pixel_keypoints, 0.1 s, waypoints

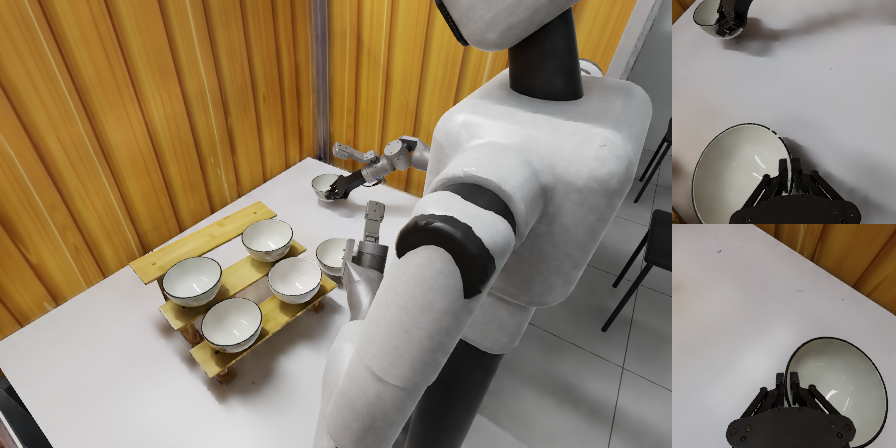R -26 -92 1203, -82 41 40, -6 -75 66, 7. L 59 82 981, -2 2 100, 98 21 1, 6. Camera 734, 0 -78 -62

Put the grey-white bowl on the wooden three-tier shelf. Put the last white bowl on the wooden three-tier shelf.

R524431502492460503492454498 L527551500526547500519545500
